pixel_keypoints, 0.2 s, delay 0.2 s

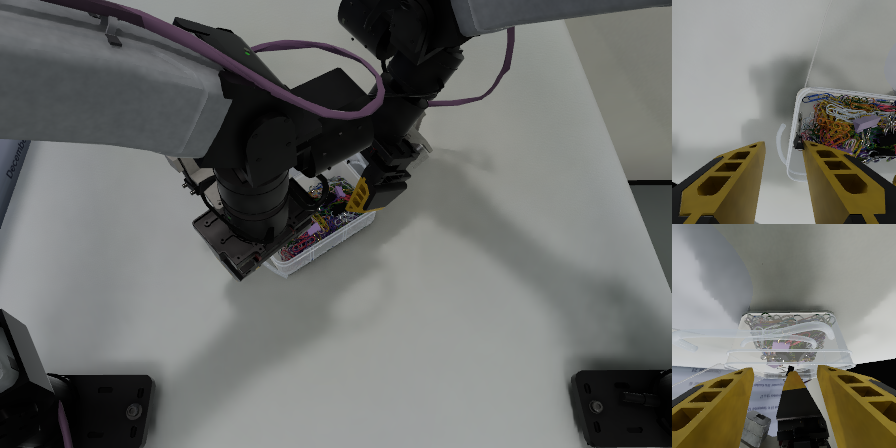R 3 -48 549, -50 66 56, 57 74 -36, 61. L -82 26 517, -11 41 91, 72 -59 35, 37. Camera 513, 0 -48 -88

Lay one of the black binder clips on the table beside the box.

R565335533495419544537492537 L413463488436518489398561490
